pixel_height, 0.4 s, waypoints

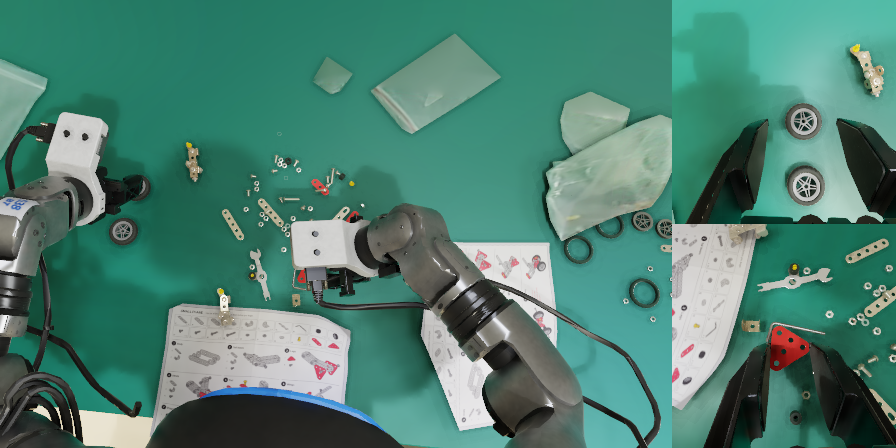R -27 691 146, -64 77 -8, -11 1 99, 27. L -273 667 258, 12 83 55, 98 -1 -20, 49. Camera 723, 0 96 28, 100 0 0

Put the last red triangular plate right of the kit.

R351271039500549501496 L118178056500500500500
